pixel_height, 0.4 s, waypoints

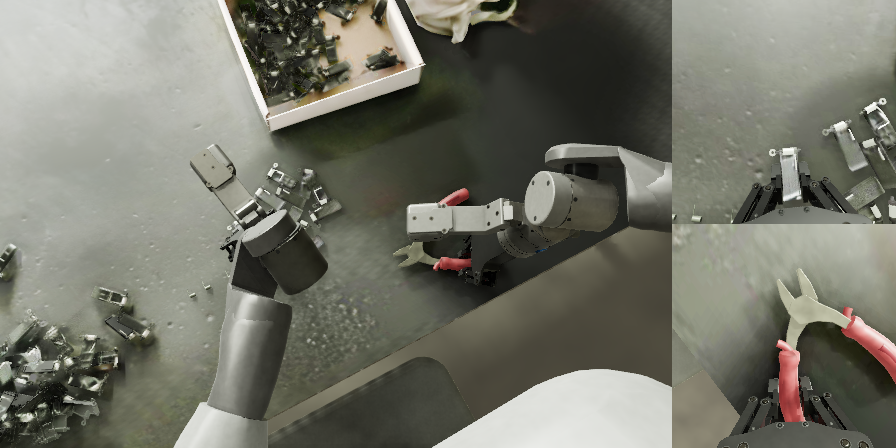R 184 870 239, -25 97 1, 3 0 100, 19. L -132 870 289, -30 86 41, 79 -1 61, 16. Camera 885, 0 95 33, 100 0 0

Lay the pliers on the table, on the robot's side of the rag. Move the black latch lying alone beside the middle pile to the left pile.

R481245060500504500481 L230222059500508500484
